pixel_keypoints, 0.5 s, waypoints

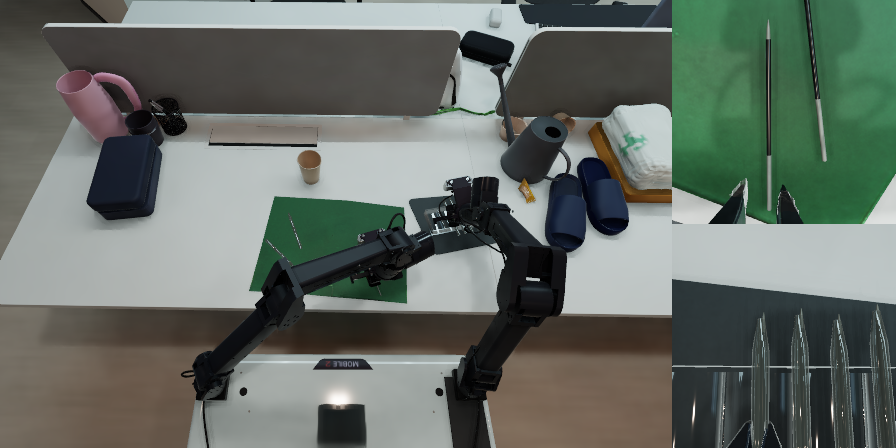R 337 -29 1066, -12 -5 99, 98 -19 11, 8. L 110 135 960, -9 32 94, 95 -26 18, 17. Camera 958, 0 -49 -87

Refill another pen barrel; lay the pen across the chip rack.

R635487500607487499621484501 L548562541546573536531580535
